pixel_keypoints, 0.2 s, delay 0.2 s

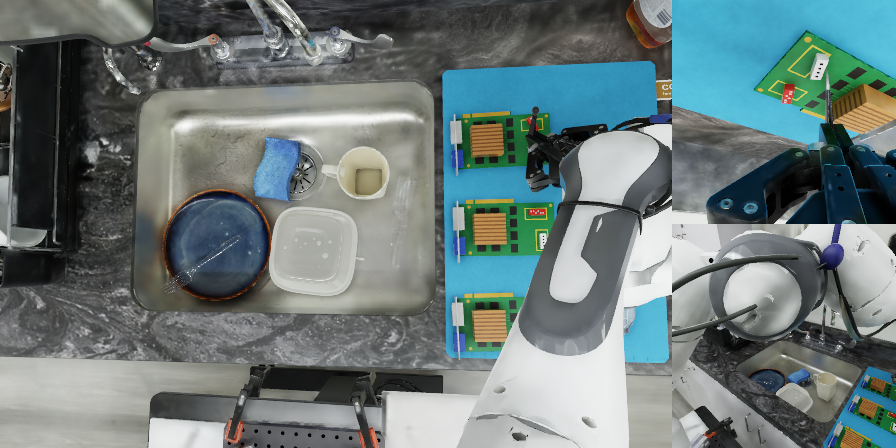R 297 -124 773, -26 -46 85, -82 57 6, 4. Camera 865, -13 -8 -99

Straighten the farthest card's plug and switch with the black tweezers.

R759412499709363499698374499
